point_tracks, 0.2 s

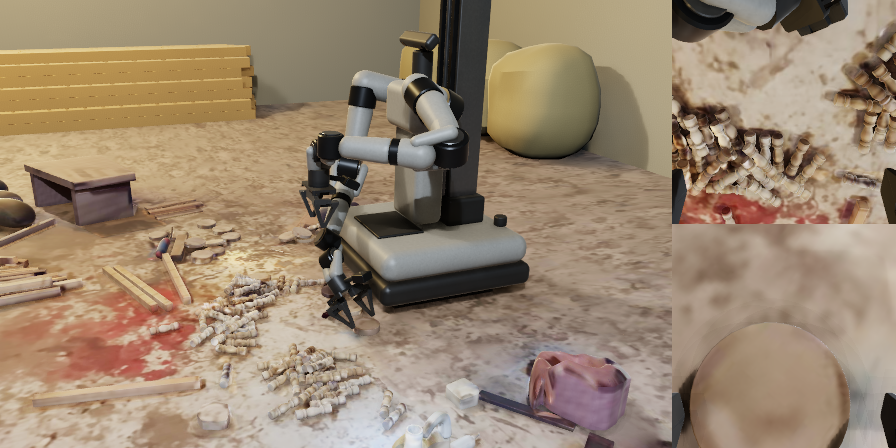R 71 262 1780, 55 82 -17, -62 26 -74, 89. L -47 -16 1696, -2 95 31, 34 30 -89, 90. Camera 890, 0 -94 -34
0: (337.8, 282.3, 1.800)
1: (373.0, 311.3, 1.820)
2: (349.7, 325.9, 1.740)
10: (318.8, 173.8, 1.659)
11: (324.9, 224.4, 1.647)
12: (311.8, 212.2, 1.745)

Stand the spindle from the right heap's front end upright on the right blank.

0: (335.1, 273.9, 1.800)
1: (369.8, 303.1, 1.823)
2: (346.7, 317.6, 1.741)
10: (318.8, 173.8, 1.659)
11: (324.8, 224.4, 1.647)
12: (311.8, 212.2, 1.745)
